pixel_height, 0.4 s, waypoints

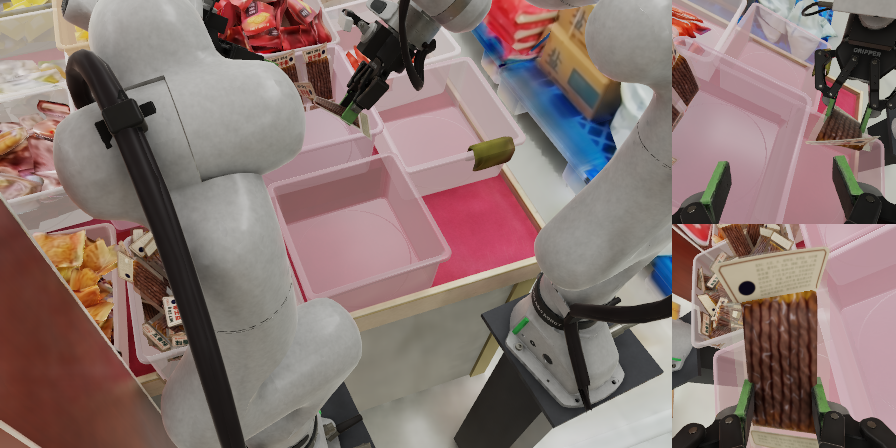R 21 785 811, -59 67 -44, -16 44 88, 48. L -129 715 860, 74 61 28, 58 -37 -73, 83. Camera 1113, 0 82 58, 100 0 0

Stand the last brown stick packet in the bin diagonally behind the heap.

R339090343496489525460 L277060408508510489501
